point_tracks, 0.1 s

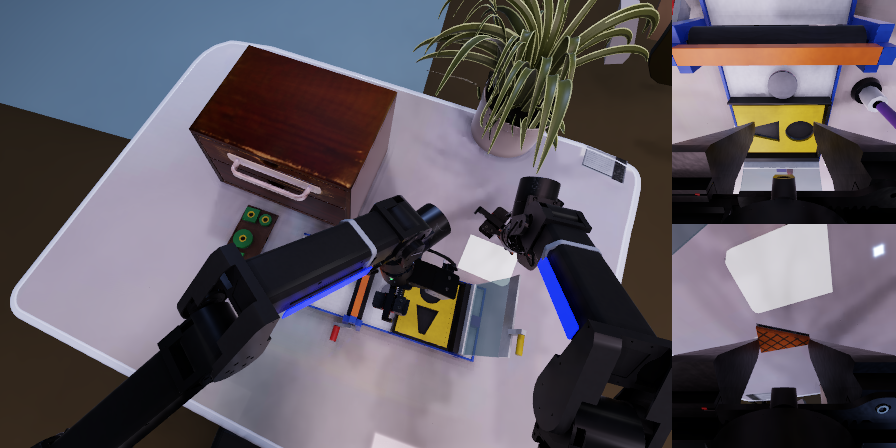R 356 33 747, 30 8 95, -71 -65 28, 47. L 123 118 702, 21 45 87, 32 -87 37, 61. Camera 803, -2 -39 -92
0: (519.6, 237.3, 0.633)
1: (523.2, 251.2, 0.737)
2: (495.7, 229.6, 0.756)
10: (395.3, 263.4, 0.598)
11: (405.1, 266.1, 0.717)
12: (394.2, 305.2, 0.687)

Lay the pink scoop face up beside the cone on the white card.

0: (503.3, 239.1, 0.662)
1: (509.3, 250.7, 0.766)
2: (485.8, 231.6, 0.784)
10: (394.8, 267.3, 0.622)
11: (401.4, 268.3, 0.743)
12: (391.0, 306.0, 0.714)
